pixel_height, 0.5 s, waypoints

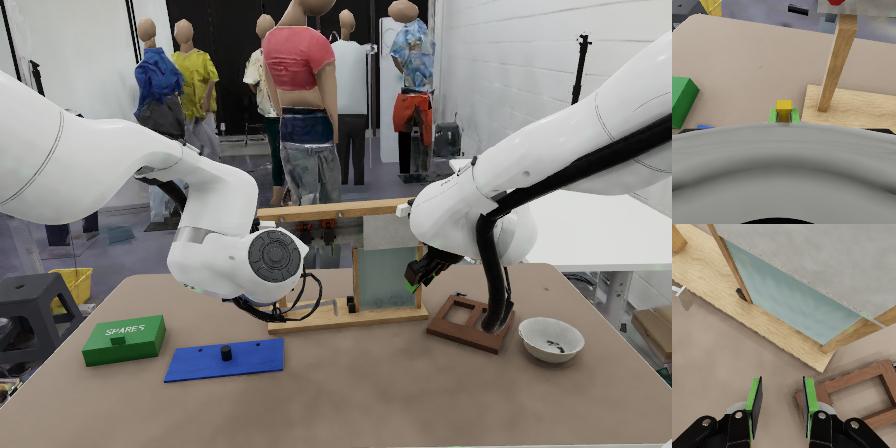R 150 454 794, -33 85 42, 80 1 61, 40. L -182 449 760, -27 60 75, 95 5 31, 16. Camera 581, -2 37 93, 100 4 0

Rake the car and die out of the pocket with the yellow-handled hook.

R418282128500500500499 L260288126518504502484
